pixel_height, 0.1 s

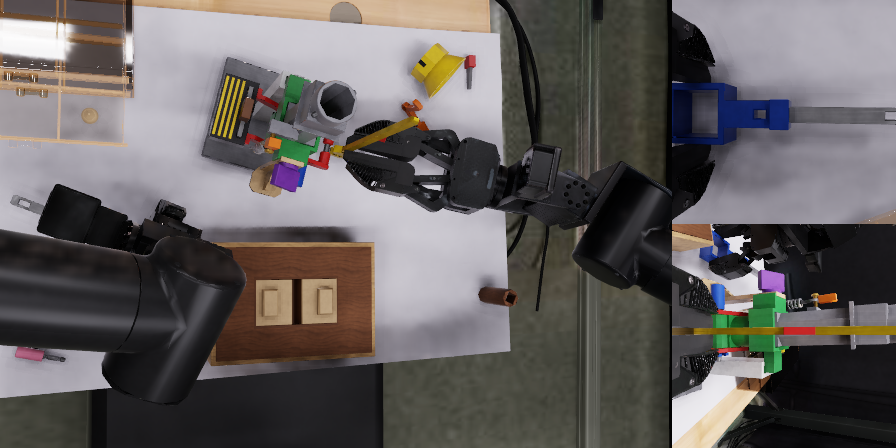R 246 691 116, -95 24 22, 23 1 97, 6. L 15 839 -3, -10 99 3, 36 1 93, 50. Camera 876, 30 95 4, 95 -30 0

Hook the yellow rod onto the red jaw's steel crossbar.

R354150185500500500494 L149250037500500500458
